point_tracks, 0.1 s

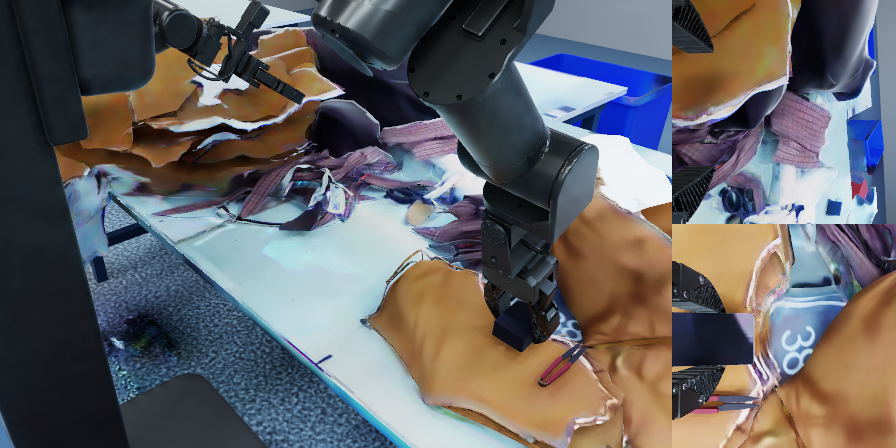R 270 145 873, 24 66 71, 67 42 -61, 51. L -96 -297 1377, 69 29 67, 53 44 -73, 105. Camera 657, 0 -86 -51
0: (519.6, 273.4, 0.788)
1: (500.6, 311.0, 0.894)
2: (542.6, 336.2, 0.851)
10: (253.6, 71.2, 1.297)
11: (307.6, 103.0, 1.331)
12: (281.7, 87.7, 1.423)

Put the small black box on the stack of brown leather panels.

0: (521.2, 279.0, 0.787)
1: (513.7, 323.0, 0.881)
2: (531.6, 333.8, 0.863)
